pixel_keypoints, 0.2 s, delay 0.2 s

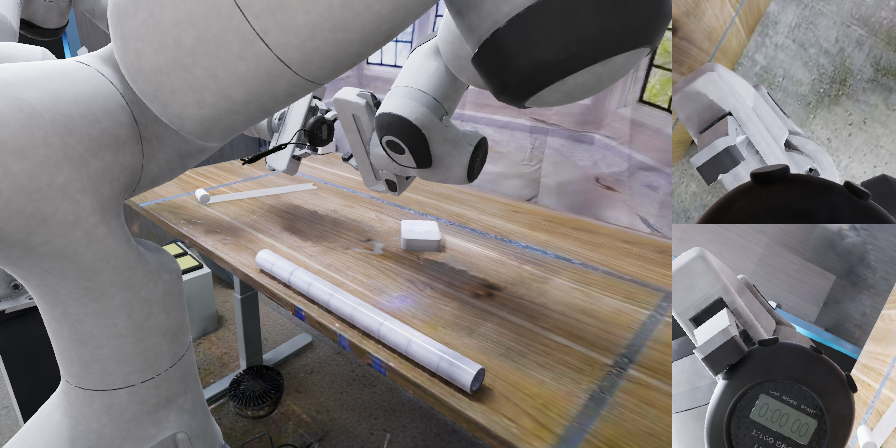R 8 -159 868, -70 -23 67, 34 72 61, 75. L -34 -182 917, 70 28 -66, 33 -94 -5, 66. Camera 418, 0 -92 -39

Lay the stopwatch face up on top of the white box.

R555387509498336503514402510 L445349500489334500477389500
